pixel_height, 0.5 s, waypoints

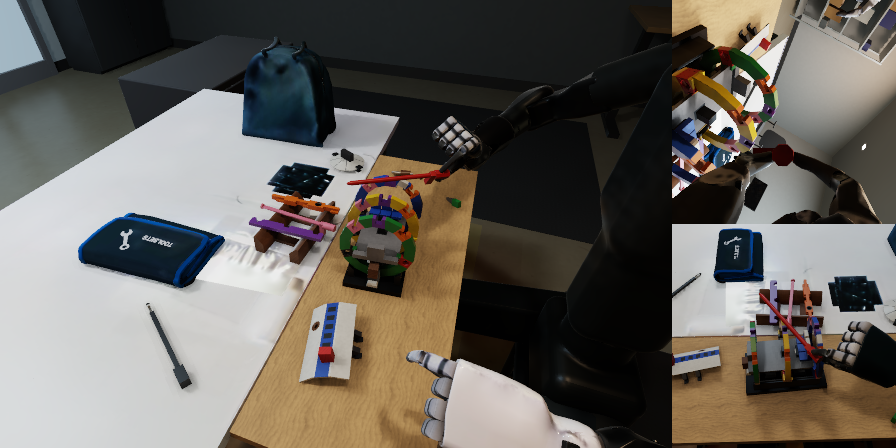R 183 374 599, -74 20 -64, 17 -87 -47, 14, tips 9 94 175, 10 130 186, -6 89 119, -24 94 123, -44 99 121. L 99 420 254, -51 53 67, -73 -68 -2, 29, tips -14 100 176, -12 153 179, 3 103 116, 23 104 115, 41 111 118. Camera 570, 0 63 77, 100 0 0

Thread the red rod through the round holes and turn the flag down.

R439173195500500500486t500500500i500500500r500500500 L415305170491532500497t500501500i500500500
